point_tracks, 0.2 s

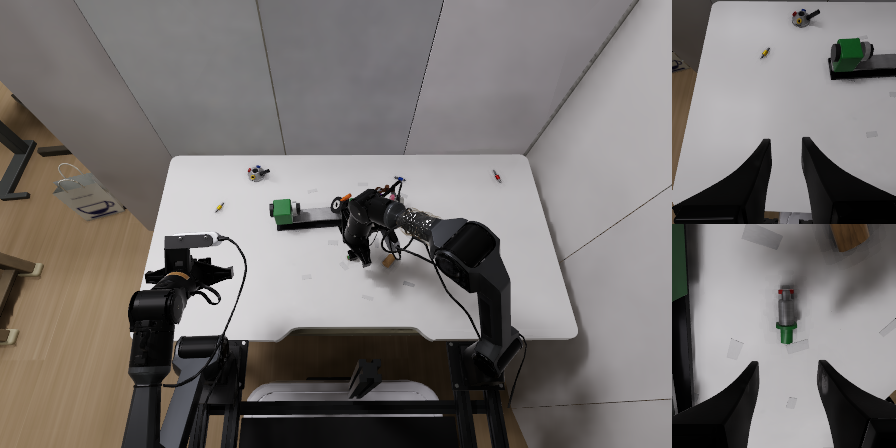R 41 67 1020, -12 49 86, 35 83 -43, 46. L -286 83 804, -4 -21 98, 100 -5 3, 24. Camera 1012, 0 -46 -89
0: (358.9, 227.2, 0.917)
1: (346.6, 238.4, 1.034)
2: (355.6, 259.7, 1.006)
10: (180.8, 283.6, 0.687)
11: (211.5, 262.4, 0.804)
12: (190.8, 263.4, 0.803)

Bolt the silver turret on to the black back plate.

0: (358.8, 227.3, 0.917)
1: (346.7, 238.5, 1.034)
2: (355.6, 259.6, 1.006)
10: (181.0, 283.5, 0.687)
11: (212.4, 262.3, 0.805)
12: (190.2, 263.4, 0.803)
